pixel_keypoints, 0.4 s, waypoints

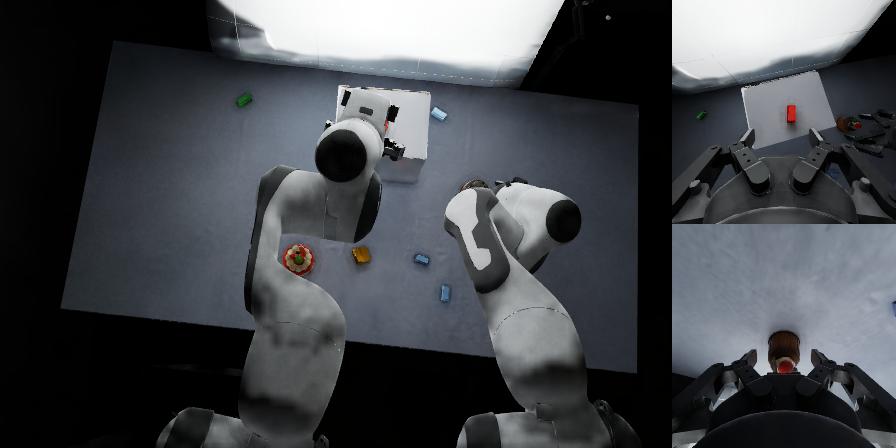R 306 -61 1308, -19 -17 97, -89 45 -9, 85. L 58 -160 1146, 16 -21 96, 94 33 -8, 85. Camera 1308, 0 -21 -98

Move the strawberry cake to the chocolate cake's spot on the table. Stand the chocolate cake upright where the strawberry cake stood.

R668467503662440502623471502 L497454505533450505481425504
